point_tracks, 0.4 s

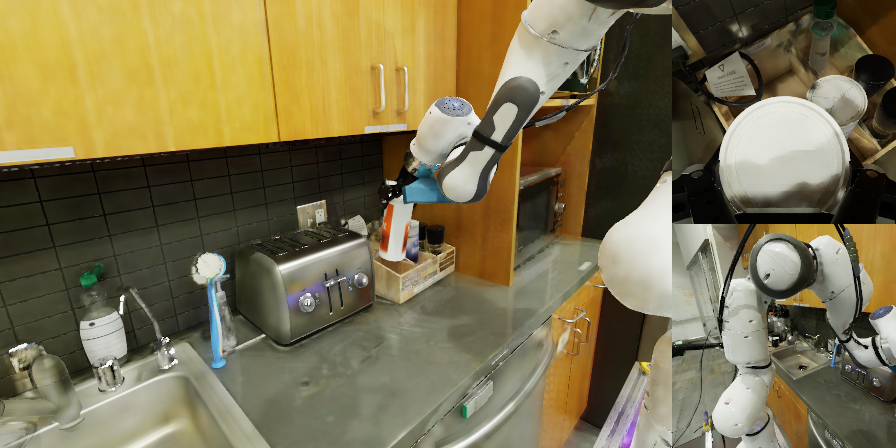R 171 -50 966, -17 52 84, 98 -1 20, 77. Camera 485, -7 -96 -26
0: (413.5, 178.3, 0.865)
1: (381.4, 205.7, 0.956)
2: (414.6, 205.7, 0.976)

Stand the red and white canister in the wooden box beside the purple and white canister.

0: (403.8, 195.9, 0.900)
1: (383.9, 225.1, 0.989)
2: (403.0, 223.6, 0.999)
